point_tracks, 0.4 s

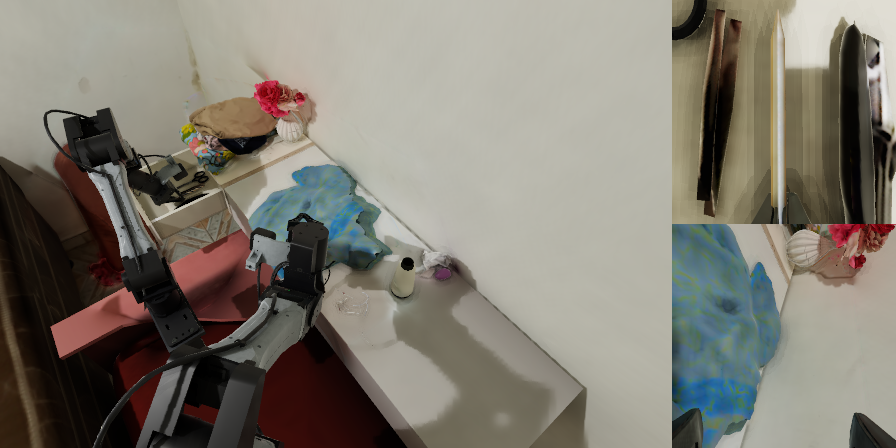R -71 14 811, -13 -49 86, 16 -87 -47, 59. L -490 -84 1249, 47 28 84, 60 60 -54, 4. Camera 935, 0 -64 -77
0: (304.8, 265.0, 0.708)
1: (299.2, 247.2, 0.830)
2: (303.6, 213.9, 0.793)
10: (146.6, 183.4, 1.148)
11: (181.3, 199.5, 1.242)
12: (178.4, 195.2, 1.255)

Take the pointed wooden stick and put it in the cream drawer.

0: (304.8, 265.0, 0.708)
1: (299.2, 247.1, 0.830)
2: (303.6, 213.7, 0.792)
10: (146.3, 183.6, 1.149)
11: (182.3, 201.2, 1.238)
12: (176.9, 193.3, 1.261)
